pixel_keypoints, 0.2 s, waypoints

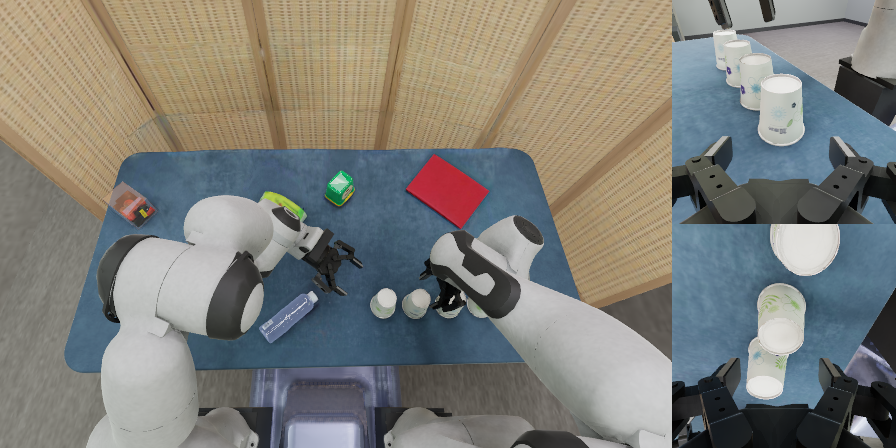R 241 173 918, -36 50 79, 25 87 -43, 68. L 46 156 999, 78 60 18, -49 77 -41, 85. Camera 1041, 2 -45 -89

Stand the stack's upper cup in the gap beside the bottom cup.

done
